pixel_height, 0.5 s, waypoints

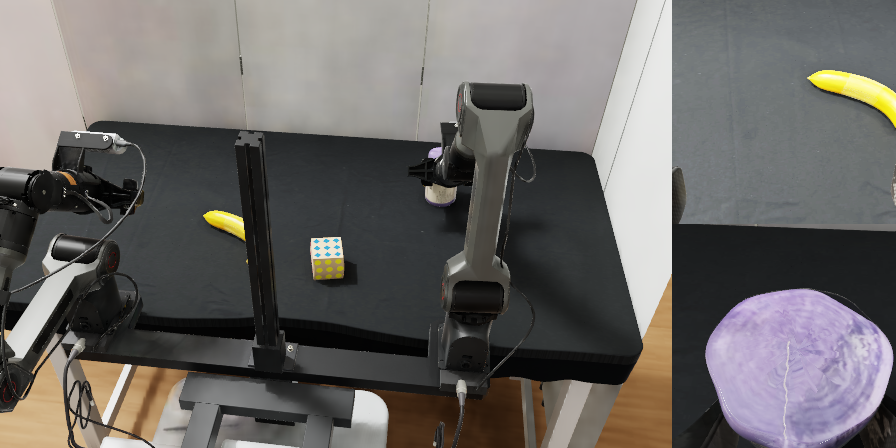R 223 902 1168, 1 67 74, 100 0 -1, 54. L -368 742 905, 20 65 74, 98 -6 -21, 100. Camera 979, 0 67 75, 100 0 0

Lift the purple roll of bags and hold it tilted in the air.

R445166093501501499459 L113191240497505502500
